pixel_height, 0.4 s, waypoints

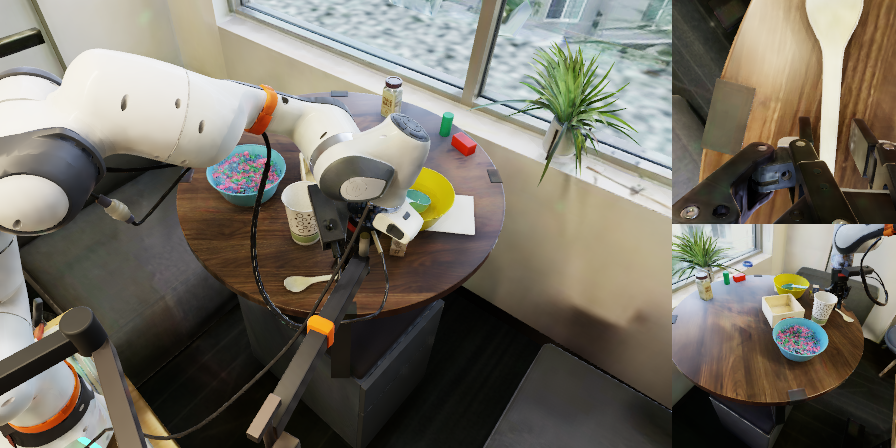R 15 737 566, -29 95 -6, -22 0 98, 28. Camera 755, 1 73 69, 100 -1 0

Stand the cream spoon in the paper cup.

R340268033500499500473
